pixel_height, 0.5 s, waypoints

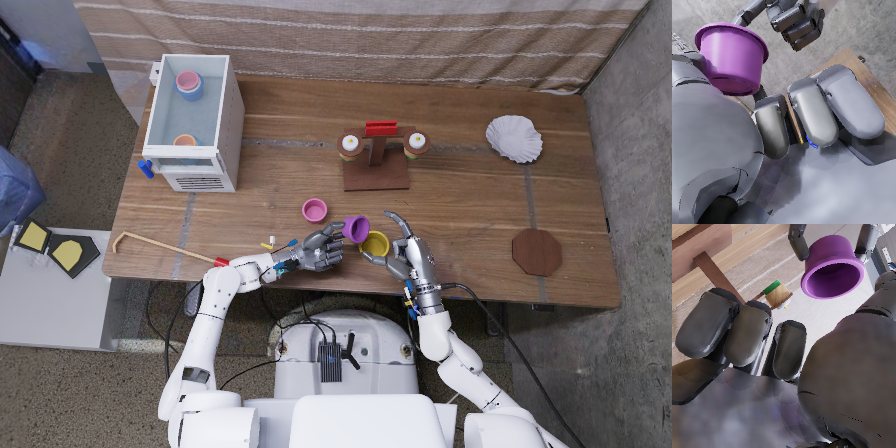R 110 1005 371, -84 25 49, -48 9 -87, 95, tips -63 -110 232, -68 -224 231, -22 -142 136, 2 -144 130, 17 -149 127. L 47 1028 400, 72 -70 0, 70 72 1, 50, tips -76 141 216, -78 203 217, -40 149 120, -16 154 117, 1 158 112. Camera 1221, 1 93 38, 100 -1 0

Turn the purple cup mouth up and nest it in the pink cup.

R365234213500500500500 L350229194500500500481i500500500
